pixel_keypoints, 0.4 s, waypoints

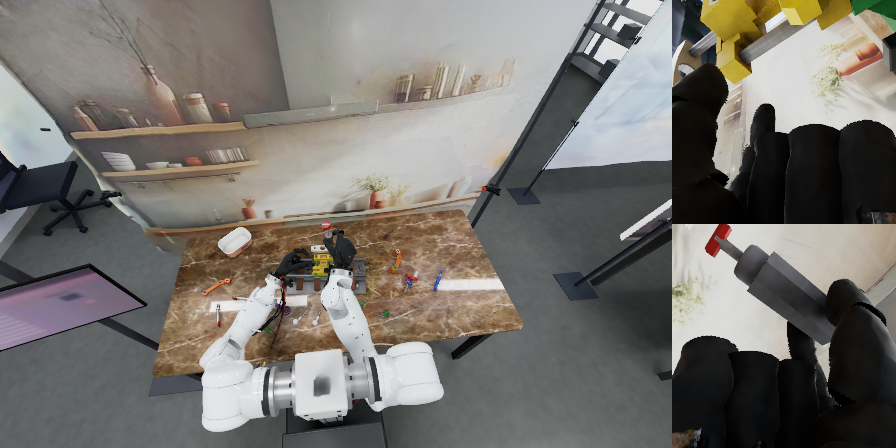R -25 48 1066, -70 -64 30, -71 60 -38, 23, tips 11 -124 207, 17 -159 189, -24 -127 100, -12 -128 91, 9 -120 81. L -130 155 1220, 96 -17 -22, 0 -79 62, 33, tips -28 122 204, -15 159 196, -28 125 101, -16 123 93, 2 118 87. Camera 1262, -2 -62 -79

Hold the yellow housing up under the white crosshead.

R510549510490515502487520510t500500500 L446558500471543503470562497t500500500i500500500
